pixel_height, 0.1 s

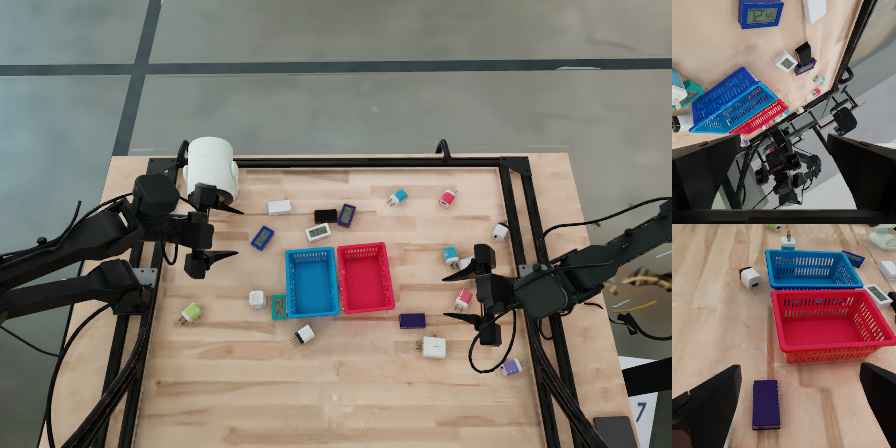R 215 869 243, -86 50 9, 4 -12 99, 63. L -217 859 378, 82 55 16, 17 -51 85, 80. Camera 1031, -1 91 42, 100 1 0

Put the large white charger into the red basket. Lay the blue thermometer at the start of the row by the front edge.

R448302154498502487499 L238229165498501513500
